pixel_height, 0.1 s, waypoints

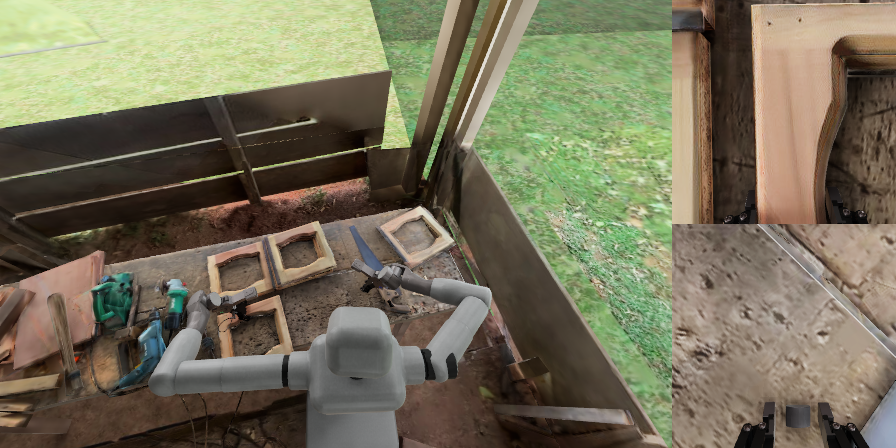R 115 1318 534, -34 91 23, 56 0 83, 34. L -430 1318 409, 37 92 12, 35 -1 -94, 54. Camera 1337, -2 83 56, 100 2 0

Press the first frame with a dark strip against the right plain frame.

R363282059500501500501 L248312017500499502460
